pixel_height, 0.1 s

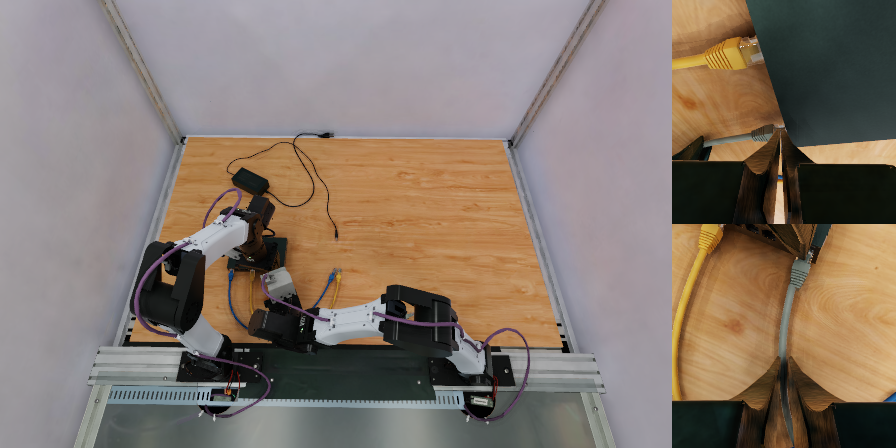R -138 942 316, -31 55 77, 92 -1 38, 5. L -169 931 403, 2 100 0, 21 0 98, 0. Camera 963, 0 86 51, 100 0 0

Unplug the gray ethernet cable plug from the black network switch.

R283308027501500501495 L275270024499500501500
